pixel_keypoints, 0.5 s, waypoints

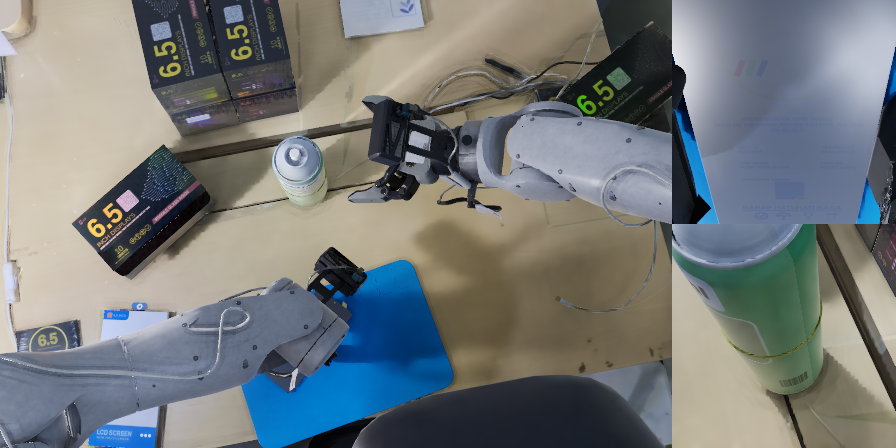R 24 -93 979, -89 -4 45, 15 -97 21, 120. L -44 169 1123, 0 20 98, 78 61 -12, 60. Camera 1148, 0 -21 -98

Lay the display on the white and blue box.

R607392500510473499526315501 L431667459455700464415662461
